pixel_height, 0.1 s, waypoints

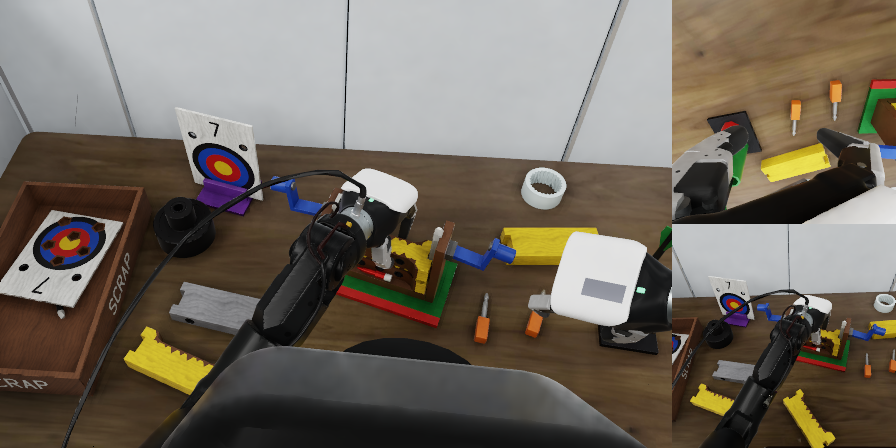R 280 639 349, 8 97 22, -92 -1 39, 60, tips -5 100 187, -5 178 181, -14 122 115, -33 124 111, -52 128 109. L 87 736 523, 23 97 -2, 48 -10 87, 33, tips 10 116 181, 8 168 177, 17 123 114, 36 124 110, 55 128 108. Camera 815, 0 79 61, 100 0 0

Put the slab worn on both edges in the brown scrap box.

R576322175500501500508t500501500i500499500m500500500r500500500 L398234111501500499477i500500500
